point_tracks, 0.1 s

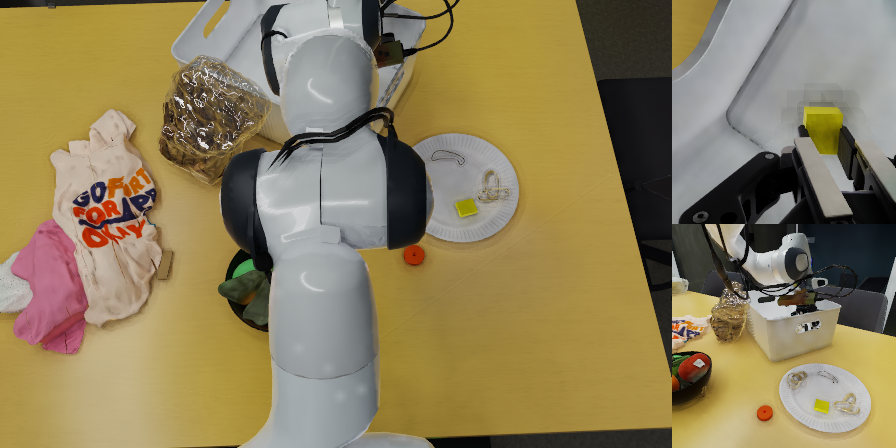R 58 -303 1192, 20 29 94, -97 16 16, 25. Camera 1014, 0 -40 -92
0: (355.3, 34.6, 1.079)
1: (376.9, 67.7, 1.188)
2: (354.3, 72.4, 1.195)

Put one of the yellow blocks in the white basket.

0: (355.5, 35.0, 1.080)
1: (370.3, 69.2, 1.191)
2: (360.3, 71.2, 1.194)
